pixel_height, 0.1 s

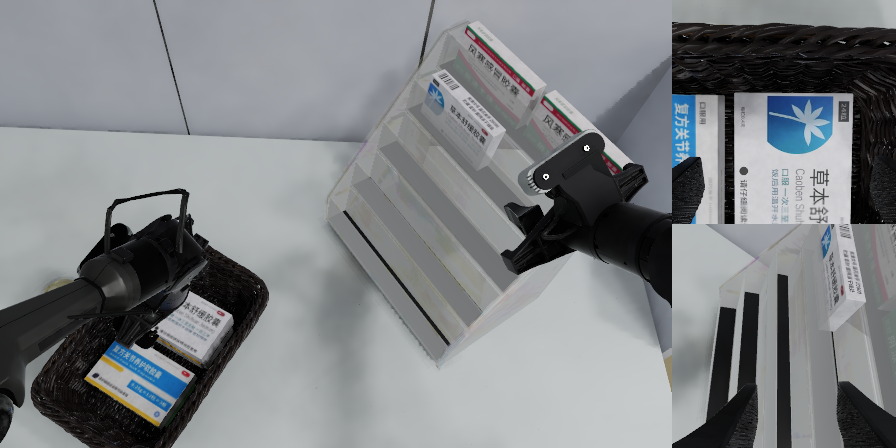R 236 554 356, -27 68 68, 81 -22 54, 43. L -206 779 326, -25 95 16, 49 -2 87, 89. Camera 897, 3 86 50, 100 -4 0

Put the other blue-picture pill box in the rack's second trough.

R532201343500500500501 L162304087497502496499
